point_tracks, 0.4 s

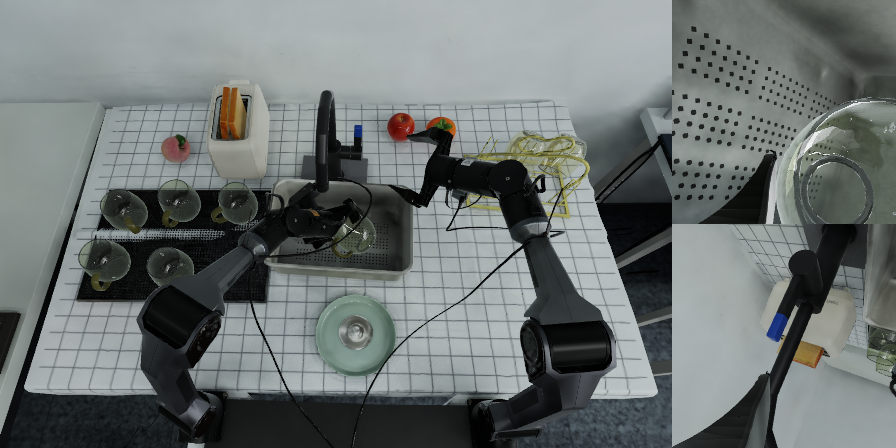R 138 -121 795, -67 -26 70, -34 94 2, 99. L 23 1 919, 57 3 82, 71 -52 -47, 88. Camera 937, -2 -42 -91
0: (457.2, 174.0, 0.711)
1: (414.9, 135.9, 0.794)
2: (394.6, 191.6, 0.797)
10: (314.4, 223.0, 0.820)
11: (363.2, 212.2, 0.893)
12: (329.4, 236.1, 0.945)

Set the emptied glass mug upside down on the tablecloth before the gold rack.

0: (468.8, 201.0, 0.668)
1: (426.4, 161.3, 0.762)
2: (408.8, 221.0, 0.768)
10: (315.1, 217.1, 0.807)
11: (365.2, 211.6, 0.870)
12: (349.5, 233.1, 0.902)
